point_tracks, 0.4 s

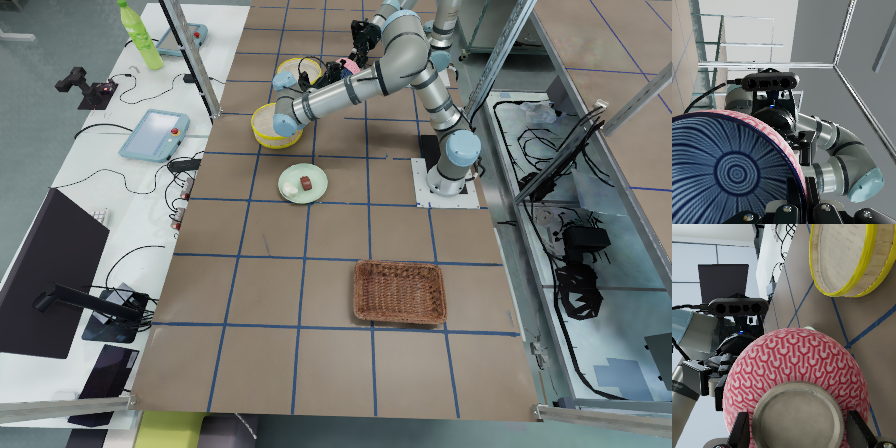R 66 -650 1218, -54 84 -9, 17 22 96, 68. L 26 -620 1157, 55 -80 21, -11 -32 -94, 8. Camera 1014, 2 -48 -88
0: (367.9, 41.5, 1.229)
1: (351.0, 56.2, 1.176)
2: (353.5, 72.0, 1.260)
10: (325.2, 85.8, 1.132)
11: (342.3, 60.9, 1.144)
12: (342.9, 66.7, 1.170)

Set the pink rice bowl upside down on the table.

0: (367.9, 41.4, 1.229)
1: (351.5, 59.8, 1.194)
2: (353.0, 68.8, 1.242)
10: (325.2, 85.8, 1.131)
11: (342.4, 61.7, 1.147)
12: (342.8, 66.0, 1.166)
